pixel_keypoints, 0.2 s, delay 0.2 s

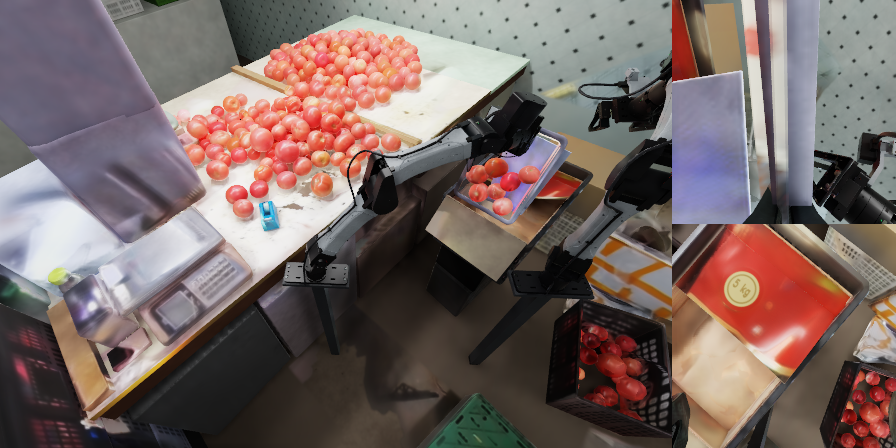R 751 -263 828, 11 18 98, 99 5 -12, 98. L 514 -253 801, 75 -33 57, 16 -75 -64, 3. Camera 855, -8 -62 -78

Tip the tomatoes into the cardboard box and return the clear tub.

R814318500 L674368500695353505692361498
